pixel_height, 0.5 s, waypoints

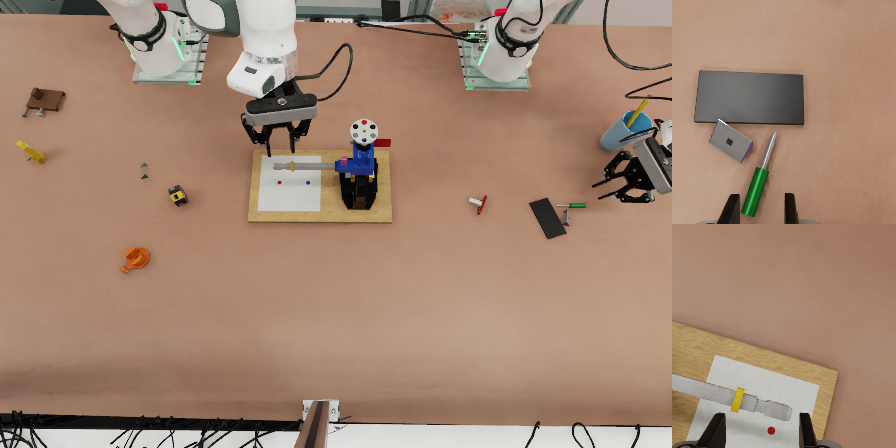R -117 683 401, -5 94 -33, -96 -14 -26, 48. L 681 849 378, -41 91 -5, -30 -8 95, 31. Camera 936, 0 95 32, 100 0 0

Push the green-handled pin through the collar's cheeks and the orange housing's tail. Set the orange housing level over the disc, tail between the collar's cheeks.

R244159244517481492501 L604197067492527508500
